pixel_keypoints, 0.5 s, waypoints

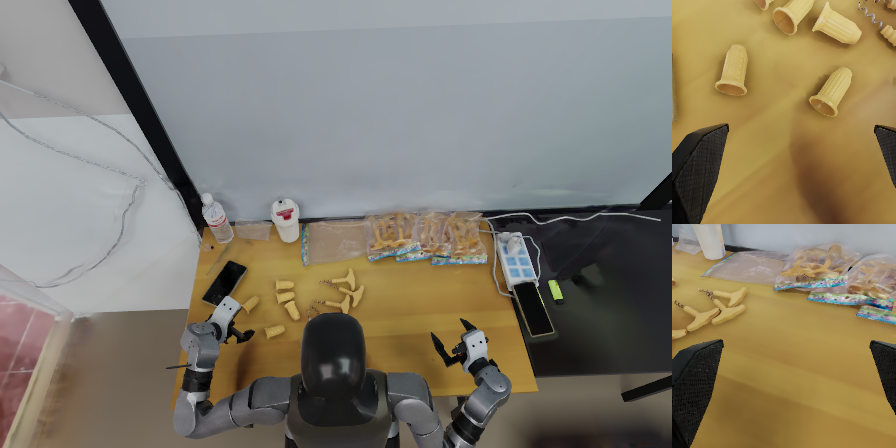R 282 265 987, -40 -57 72, 91 -34 23, 82. L -256 268 1063, 38 5 92, 82 44 -36, 82. Camera 1152, -2 -57 -82

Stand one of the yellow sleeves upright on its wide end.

L387645526425660522401627524
